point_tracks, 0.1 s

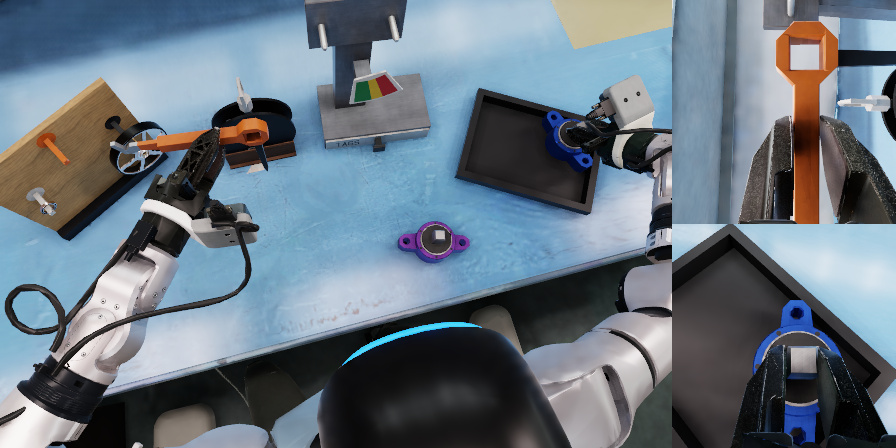R 372 -145 718, -33 -41 85, 89 -45 12, 16. L -132 -90 515, 37 -87 34, 4 37 93, 14. Camera 720, 0 -28 -96
0: (648.1, 150.7, 0.616)
1: (568.6, 134.5, 0.716)
2: (587.7, 124.6, 0.721)
10: (161.7, 237.4, 0.474)
11: (219.7, 149.8, 0.530)
12: (211.2, 133.3, 0.499)

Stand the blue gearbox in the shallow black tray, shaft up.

0: (640.5, 154.6, 0.629)
1: (567.2, 136.7, 0.730)
2: (577.7, 131.4, 0.733)
10: (161.5, 237.3, 0.474)
11: (217.8, 146.5, 0.524)
12: (212.8, 136.7, 0.505)
